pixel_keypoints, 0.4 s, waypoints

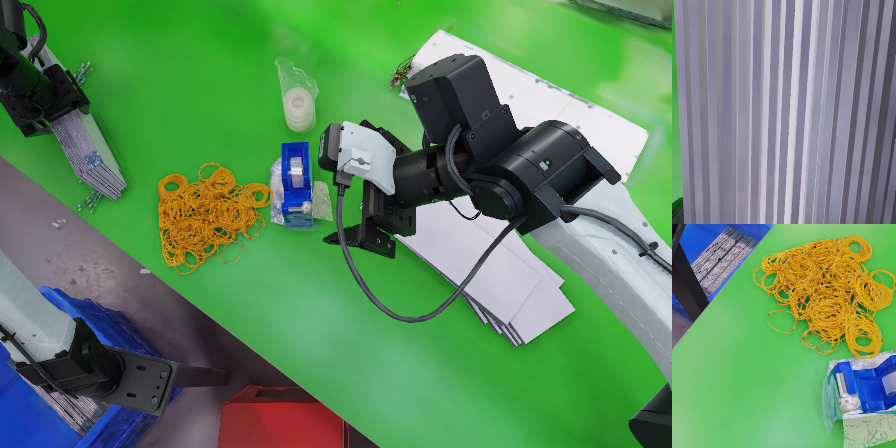R 2 -29 526, -77 17 61, 6 -94 34, 98. L -473 -185 768, -13 17 98, 81 -55 20, 65. Camera 734, 0 -34 -94

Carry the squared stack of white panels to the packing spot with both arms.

R592429500499537499505398502 L185282462259310472193360464
